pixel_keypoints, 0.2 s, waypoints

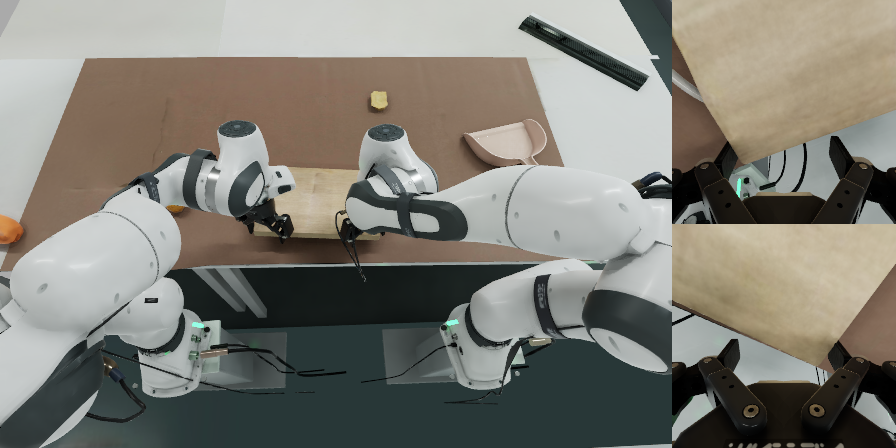R 80 40 947, -5 62 78, 89 -32 31, 88. L -177 32 941, 2 61 79, 93 29 -24, 88. Camera 920, 2 -43 -90

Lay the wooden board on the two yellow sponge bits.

R525485486499532496533513495 L434486487464532494428513499
